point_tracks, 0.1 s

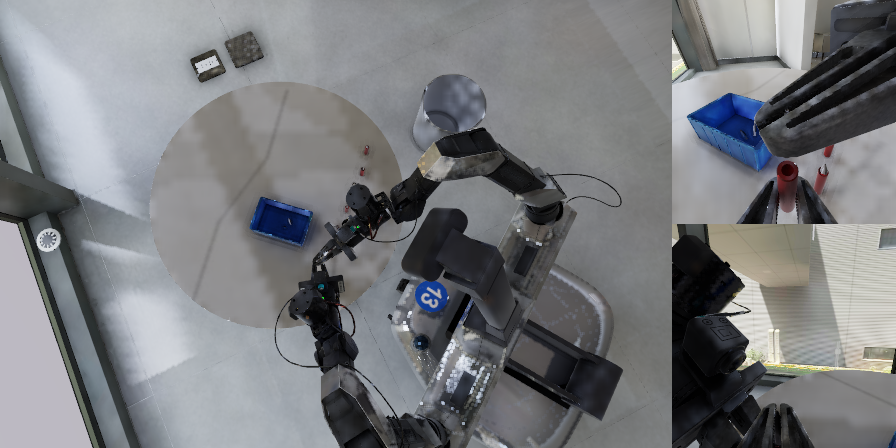R -42 86 933, -78 62 9, -61 -78 15, 4. L -44 100 986, -14 -67 73, 99 -16 3, 11. Camera 1508, 0 -19 -98
0: (357.9, 228.8, 0.922)
1: (321.2, 264.5, 0.931)
2: (314.9, 256.3, 0.935)
10: (324.0, 303.8, 0.899)
11: (324.5, 263.3, 0.987)
12: (312.4, 265.4, 0.986)

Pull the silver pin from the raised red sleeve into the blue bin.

0: (351.2, 222.5, 0.922)
1: (311.7, 254.2, 0.938)
2: (307.3, 247.1, 0.942)
10: (326.9, 304.5, 0.907)
11: (324.0, 264.7, 0.994)
12: (316.2, 266.3, 0.994)
